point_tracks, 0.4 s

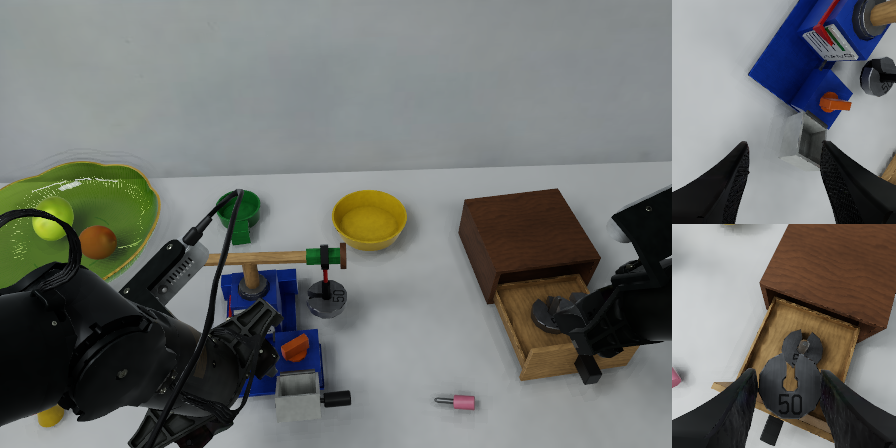R 244 83 545, -25 19 95, 88 -37 31, 44. L -82 143 488, 23 38 90, 66 -74 14, 49. Camera 540, -3 -69 -72
0: (691.9, 301.8, 0.431)
1: (561.9, 322.8, 0.535)
2: (610.3, 295.6, 0.555)
10: (174.8, 366.6, 0.380)
11: (269.1, 356.8, 0.492)
12: (214.9, 418.8, 0.483)

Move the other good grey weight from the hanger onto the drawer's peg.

0: (675.4, 283.3, 0.448)
1: (554.3, 306.7, 0.553)
2: (598.2, 282.9, 0.571)
10: (174.8, 366.8, 0.380)
11: (269.4, 356.6, 0.493)
12: (214.6, 419.2, 0.483)
